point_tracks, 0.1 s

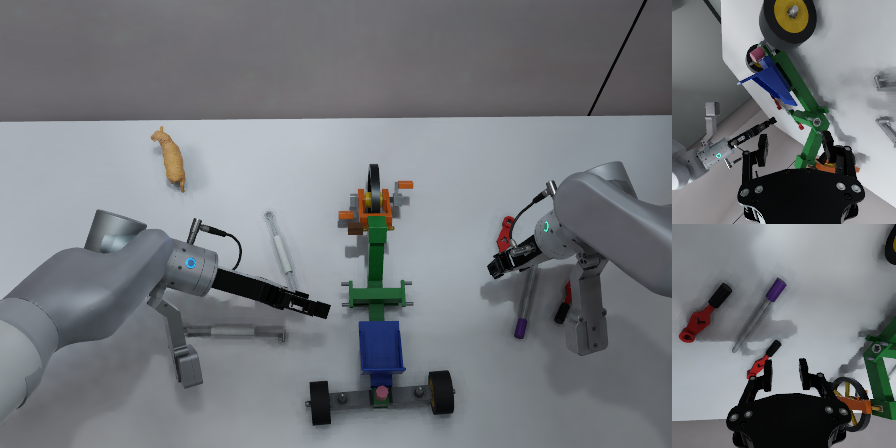R 236 57 1055, -18 30 93, -93 24 -26, 32. L -38 102 1003, 85 30 43, -41 -11 90, 64. Camera 1052, 0 -44 -90
0: (550.8, 240.9, 0.943)
1: (528.4, 261.3, 1.062)
2: (494.7, 271.2, 1.049)
10: (220.7, 278.3, 0.952)
11: (294.7, 297.3, 1.041)
12: (319.6, 310.4, 0.966)

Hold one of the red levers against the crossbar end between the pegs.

0: (563.5, 235.6, 0.948)
1: (546.2, 260.1, 1.066)
2: (509.5, 265.0, 1.057)
10: (220.9, 278.3, 0.952)
11: (294.9, 297.4, 1.041)
12: (319.6, 310.4, 0.966)
